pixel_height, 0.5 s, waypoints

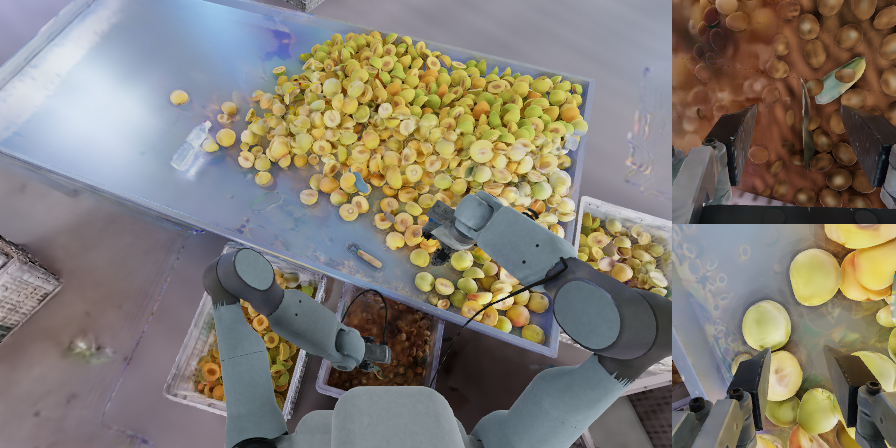R 263 1017 409, -7 100 6, 60 0 80, 37. L 88 1275 187, 30 95 9, -11 13 -98, 54. Camera 1528, -2 89 46, 100 2 0

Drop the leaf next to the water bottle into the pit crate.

R449228508499496500501 L373355248500500500501
